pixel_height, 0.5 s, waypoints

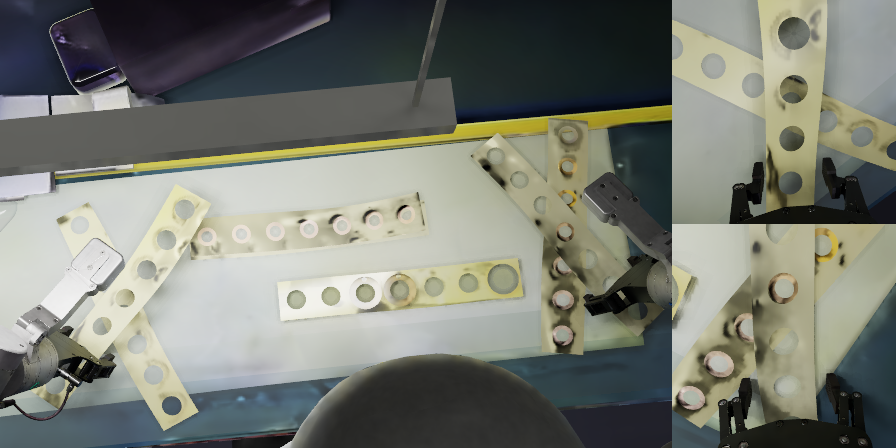R 357 1101 167, -13 98 16, 77 0 64, 70. L -307 1066 81, 10 98 17, 84 1 -54, 56. Camera 1118, 0 98 22, 100 0 0

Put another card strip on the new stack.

R614283014500500500498 L133317050500526499489
